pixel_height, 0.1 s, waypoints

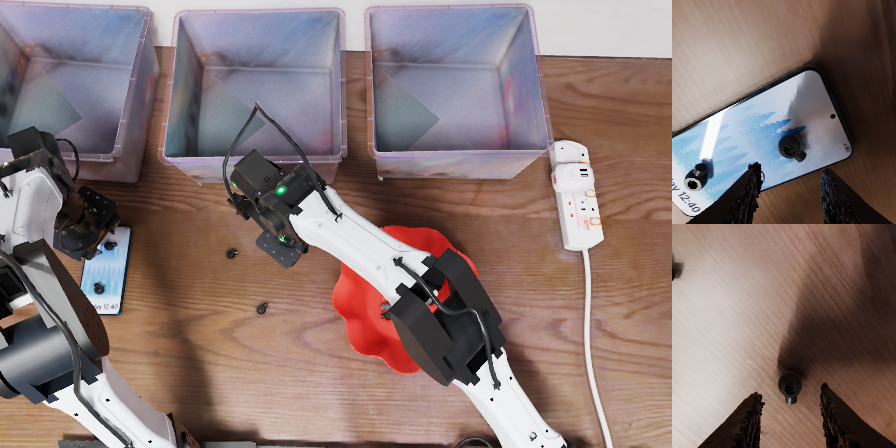R -68 878 293, -10 99 8, 61 -1 79, 30. L -377 861 293, -2 100 3, 48 -1 88, 32. Camera 914, 1 94 35, 100 -1 0

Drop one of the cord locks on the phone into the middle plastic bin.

R290243034502502503501 L105241039499483499499
